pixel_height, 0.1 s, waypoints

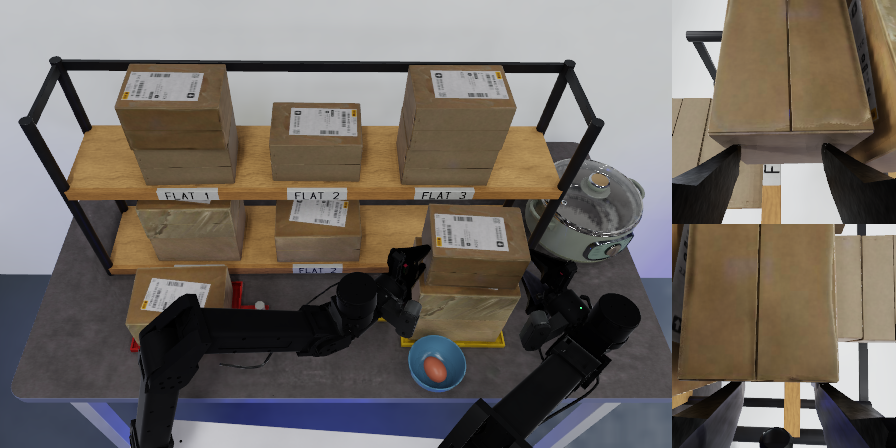R 367 803 535, -40 8 91, 0 -100 8, 50. L 177 811 547, 73 -1 69, 1 100 0, 58. Camera 1084, 2 79 61, 100 -2 0

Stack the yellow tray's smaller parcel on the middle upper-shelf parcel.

R513265290502481501499 L433268282501516501501
